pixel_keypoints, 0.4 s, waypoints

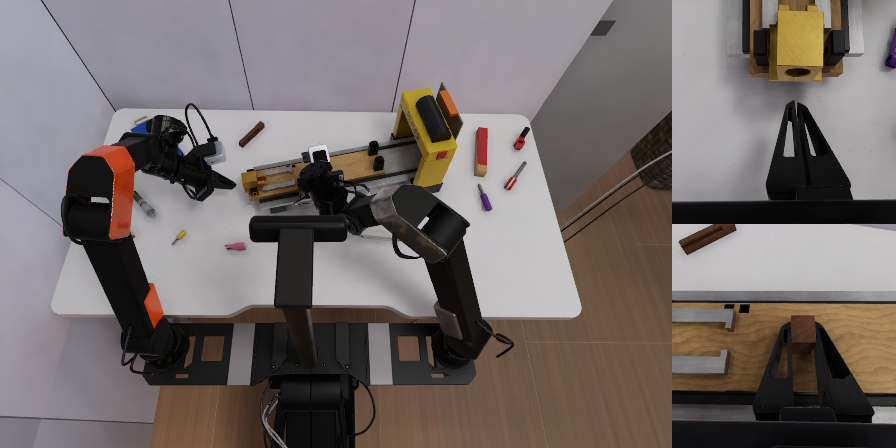R -50 -134 986, -22 -57 79, 97 -20 13, 16. L -250 -92 966, 66 20 72, 24 85 -46, 1. Camera 896, 2 -46 -89

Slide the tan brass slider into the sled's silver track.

R490456500476420501484418499 L356418500403448498401434502
